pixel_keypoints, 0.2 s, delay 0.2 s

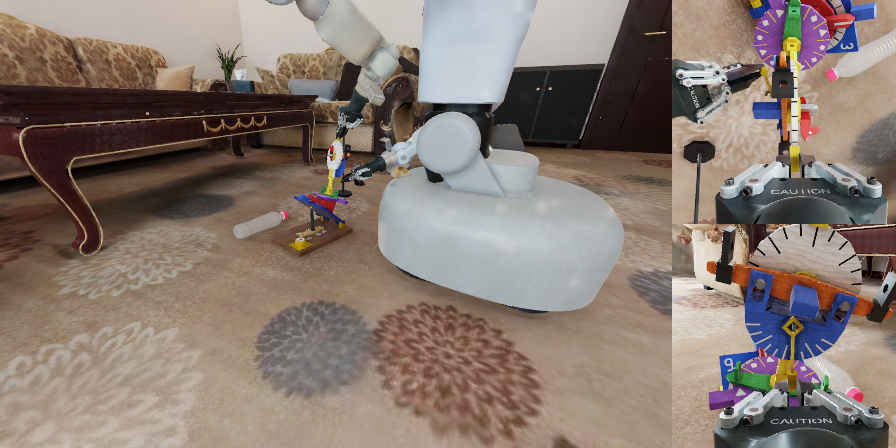R 23 -168 1078, -85 43 -31, -47 -37 80, 11. L 7 -317 1020, -43 54 72, -87 -5 -48, 10. Camera 474, 0 -91 -41

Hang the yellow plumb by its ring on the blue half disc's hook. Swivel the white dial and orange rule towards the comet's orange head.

R531419499509438493503433505 L518331500496369496507374504
